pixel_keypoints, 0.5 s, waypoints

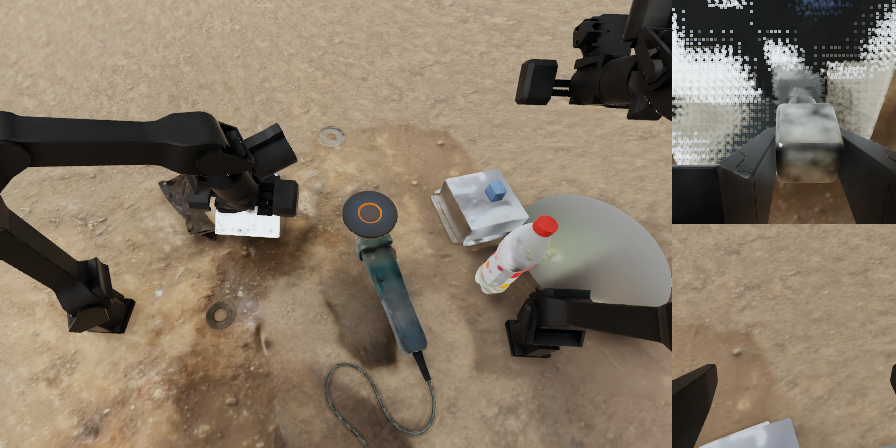R 370 -227 576, 3 -31 95, 100 5 -2, 86. L -159 -33 667, 0 21 98, 100 7 -1, 24. Camera 659, 0 -52 -85

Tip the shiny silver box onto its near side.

R770291500687296500751300500 L399462491428482495407479495
